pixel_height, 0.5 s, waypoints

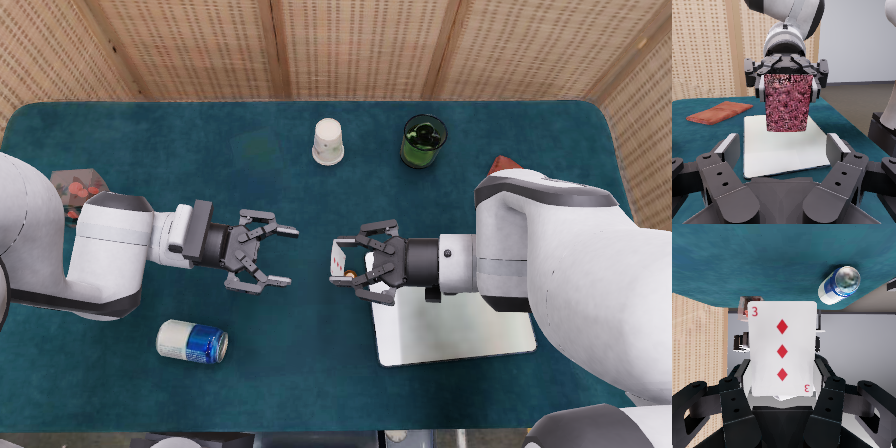R 2 703 225, -97 23 9, -9 2 -100, 53. L -86 729 241, 98 14 -12, -12 0 -99, 76. Camera 891, -1 92 38, 100 1 0

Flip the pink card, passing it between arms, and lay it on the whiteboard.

R360272156500495457460 L291260146503500530497
